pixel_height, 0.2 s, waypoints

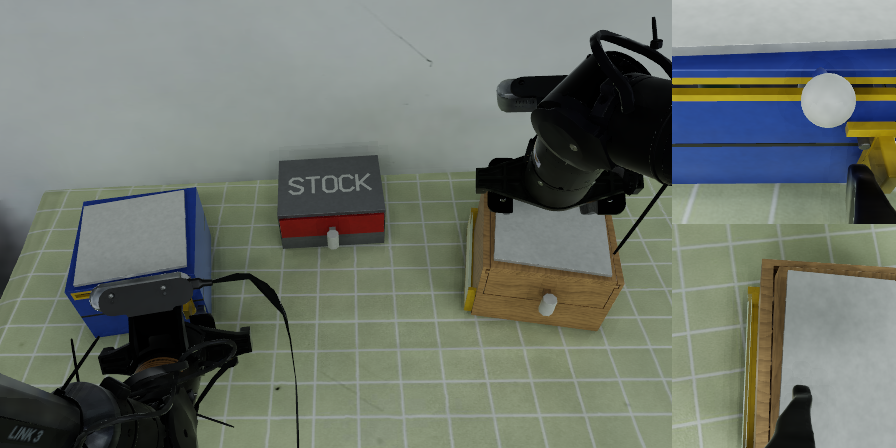R 204 432 415, 17 88 45, 98 -11 -16, 70. L -182 525 339, -12 53 84, 99 0 15, 22. Camera 581, -3 74 67, 100 4 0

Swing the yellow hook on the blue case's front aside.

R526198140503505495499 L187317056501500499499
